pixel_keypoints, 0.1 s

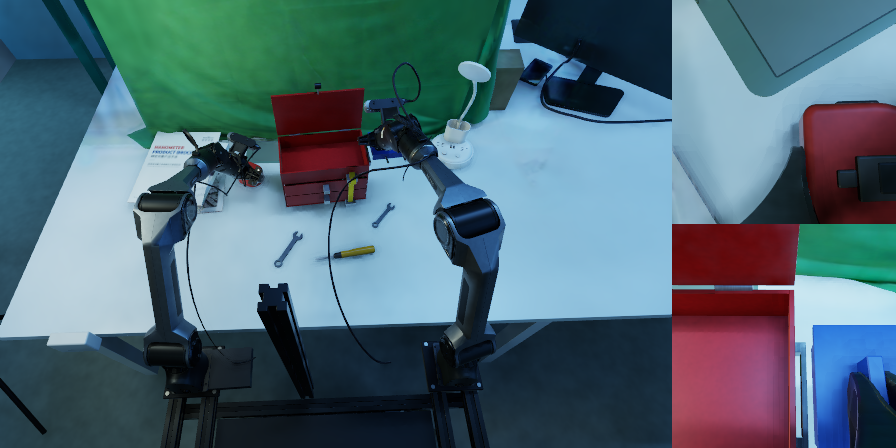R 121 -222 1000, -8 -14 99, 99 -11 7, 8. L -256 -153 1143, 25 6 97, 88 41 -25, 66. Camera 914, 0 -54 -84

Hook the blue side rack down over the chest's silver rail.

R554375513539379511546378511 L396412500422429504409421496
